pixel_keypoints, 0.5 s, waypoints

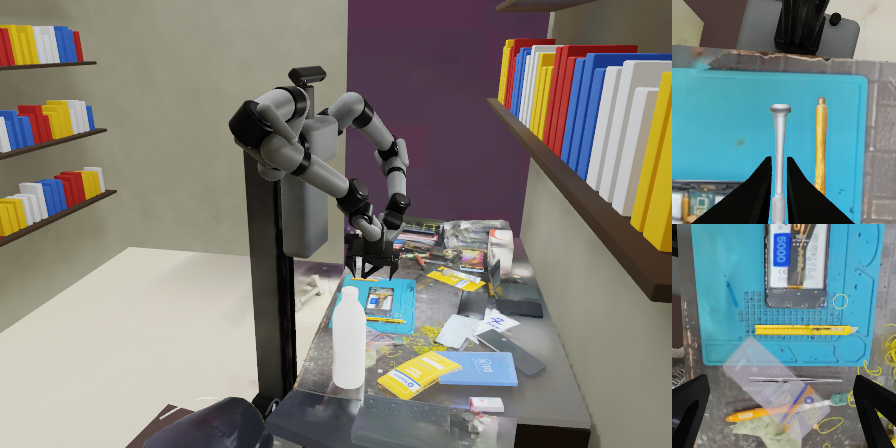R 96 134 1313, 3 82 58, 99 7 -14, 90. L 90 158 1559, -41 84 37, 14 -34 93, 10. Base. Camera 725, 0 -94 -34

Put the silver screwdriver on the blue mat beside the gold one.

R537521500514573501558578500 L544536505528580502527584508 B500500500
